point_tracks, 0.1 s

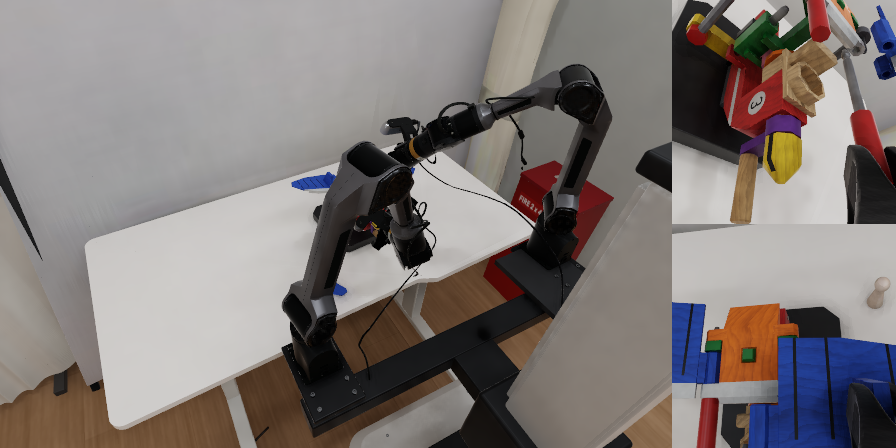R 138 -149 1077, -43 22 88, 86 -21 47, 8. L 124 -28 1004, -13 -37 92, 60 -77 -22, 11. Camera 840, 0 -73 -68
0: (415.2, 150.9, 0.971)
1: (384.0, 168.8, 1.070)
2: (392.3, 167.2, 1.083)
10: (399.4, 231.4, 0.894)
11: (390.3, 207.9, 1.001)
12: (382.4, 217.7, 1.008)

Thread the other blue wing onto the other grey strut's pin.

0: (413.6, 151.8, 0.982)
1: (383.0, 169.5, 1.081)
2: (388.8, 168.6, 1.091)
10: (399.5, 231.3, 0.894)
11: (388.9, 209.6, 1.002)
12: (383.8, 215.9, 1.007)
